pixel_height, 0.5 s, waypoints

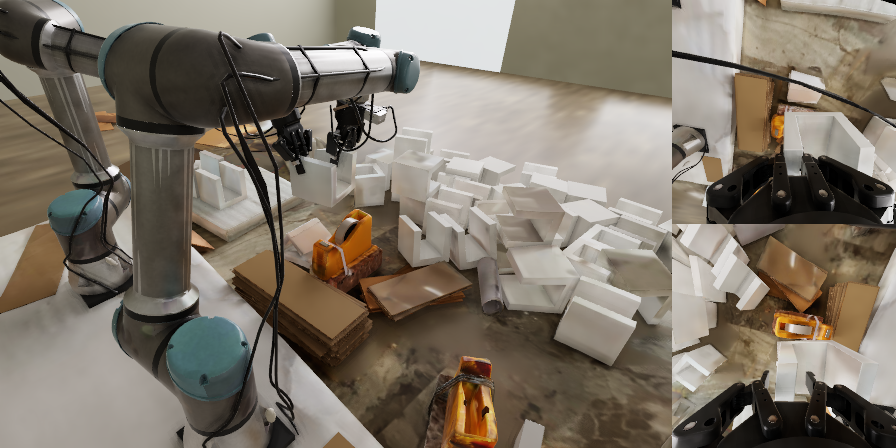R 13 418 979, -17 98 10, -56 -1 -83, 62. L -83 418 927, 32 92 -25, 55 3 83, 20. Camera 754, 0 54 84, 100 0 0

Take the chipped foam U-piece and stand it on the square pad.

R358139409501500500501 L284161331501493501480
